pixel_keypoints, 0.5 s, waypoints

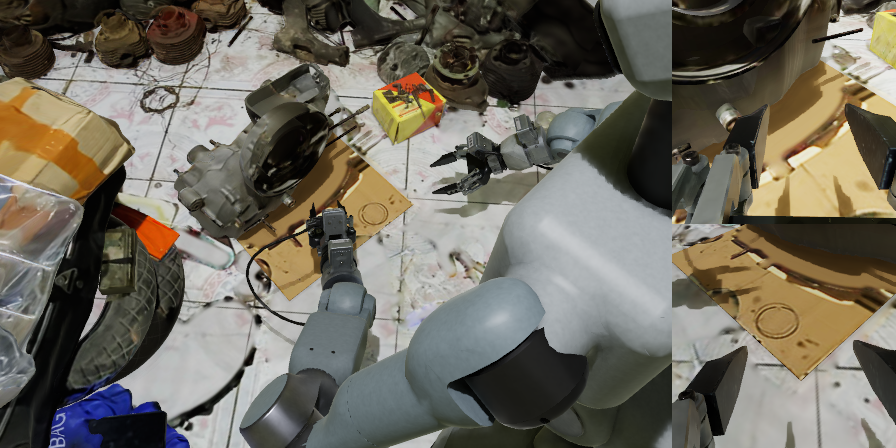R 214 -98 1471, -85 26 46, 1 -86 51, 69. L -21 -39 1408, -14 -64 76, 99 -11 9, 49. Camera 1321, 0 -52 -86

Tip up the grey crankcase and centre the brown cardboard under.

R654406496602457494600402497 L498535492509475493473481494
